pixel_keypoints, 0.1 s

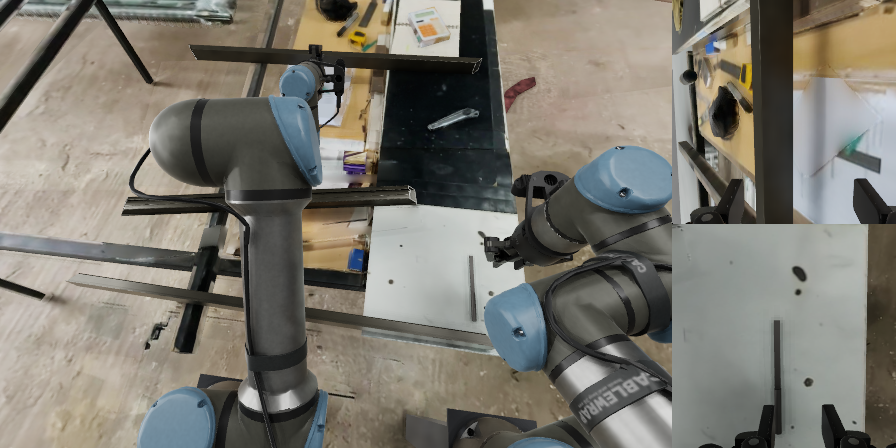R 317 70 639, 6 37 93, 99 9 -10, 34. L -46 -450 1014, 15 -48 86, -3 87 49, 73. Camera 773, -5 -45 -89

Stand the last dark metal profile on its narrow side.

R750506374687527407724532405 L468301459476323467477265465
